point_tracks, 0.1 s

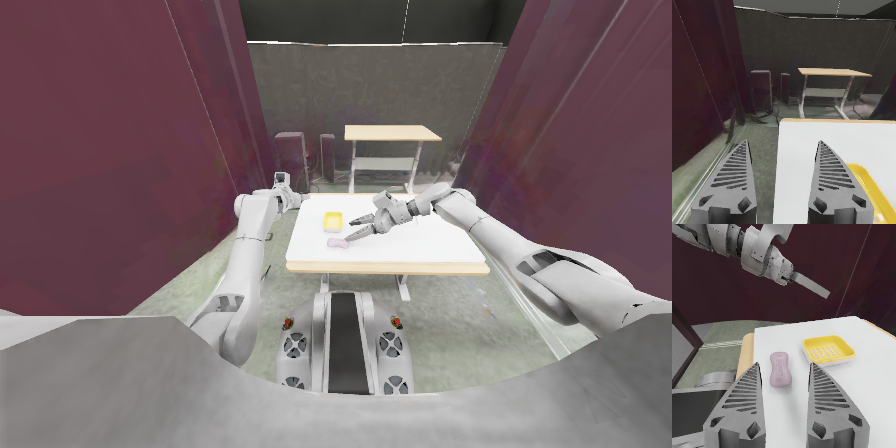R 58 28 756, -80 32 51, 23 -61 76, 87. L -184 -125 853, 3 -21 98, 100 -1 -3, 119. Camera 576, -1 -78 -63
0: (377.6, 220.9, 0.696)
1: (348.0, 239.8, 0.716)
2: (352.6, 222.8, 0.797)
10: (288.2, 198.4, 0.736)
11: (310.7, 196.2, 0.851)
12: (280.4, 196.6, 0.855)

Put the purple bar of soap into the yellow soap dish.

0: (375.7, 221.3, 0.696)
1: (346.6, 241.2, 0.713)
2: (350.5, 223.7, 0.795)
10: (288.2, 198.5, 0.736)
11: (310.8, 196.3, 0.851)
12: (280.5, 196.6, 0.855)
